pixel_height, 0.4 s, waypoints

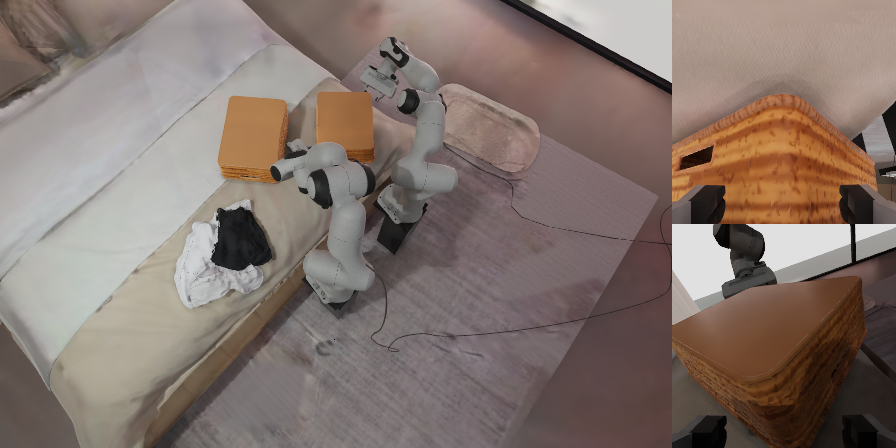R -96 1415 877, 54 54 65, 61 29 -74, 65. L 185 1477 1275, -53 49 -70, 81 3 -59, 64. Camera 2010, 0 94 35, 100 0 0

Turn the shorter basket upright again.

R315155594500500500501 L371095533500500500502
